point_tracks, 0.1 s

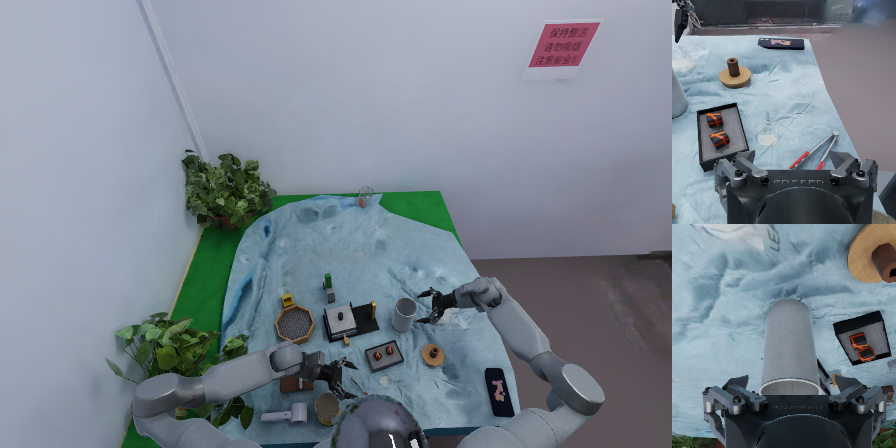R 312 331 1301, -66 37 65, -21 74 -64, 102. L 74 546 1155, 78 45 44, -4 74 -68, 90. Camera 1345, -2 -67 -75
0: (443.5, 302.5, 1.223)
1: (417.4, 295.6, 1.340)
2: (415.6, 323.9, 1.262)
10: (330.1, 373.9, 1.102)
11: (357.5, 400.0, 1.118)
12: (357.4, 366.3, 1.192)

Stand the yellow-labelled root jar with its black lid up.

0: (443.5, 302.5, 1.223)
1: (417.4, 295.6, 1.340)
2: (415.7, 323.9, 1.262)
10: (317.8, 377.5, 1.082)
11: (344.5, 407.5, 1.093)
12: (347.0, 369.1, 1.174)
